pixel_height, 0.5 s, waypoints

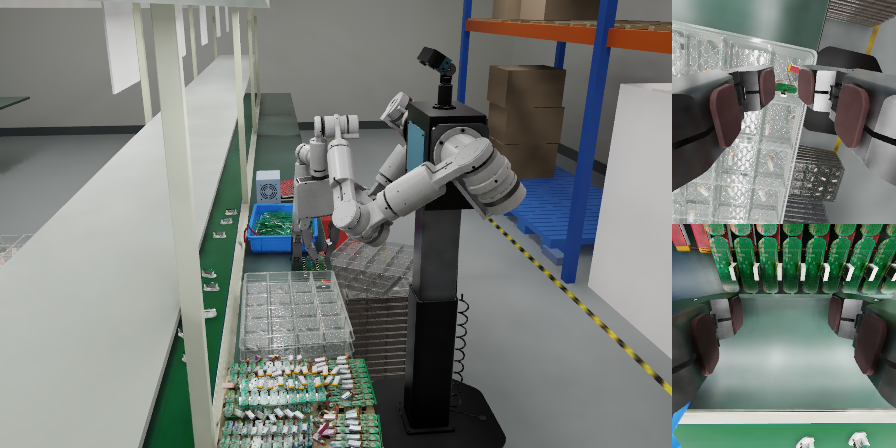R -160 938 2116, -9 100 -1, 7 -1 -100, 101. L -51 771 1821, 0 99 17, 96 -4 27, 35. Camera 955, 0 34 94, 100 0 0

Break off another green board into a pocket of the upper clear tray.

R295264017 L319252178510507498499
